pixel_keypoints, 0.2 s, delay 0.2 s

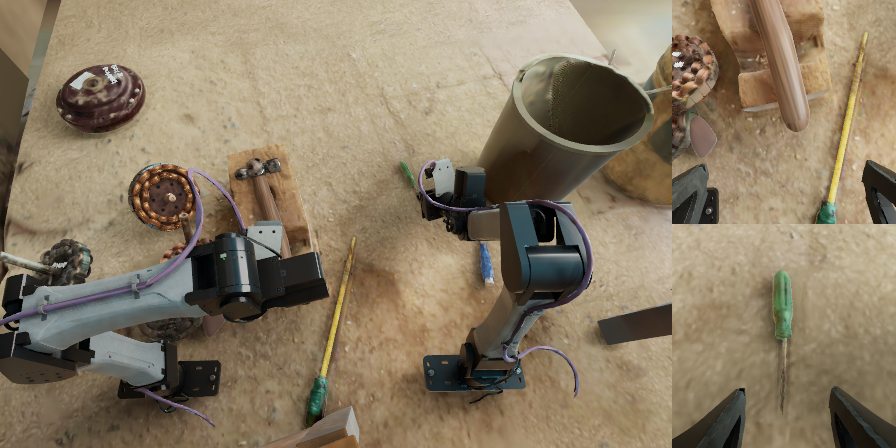R 234 -77 1001, -25 -33 91, 95 -28 16, 48. L -113 94 682, -2 1 100, 100 -3 2, 89. Camera 904, -1 -48 -88

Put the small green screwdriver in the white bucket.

R610476523577459522598450519 L422597499467579500401582499
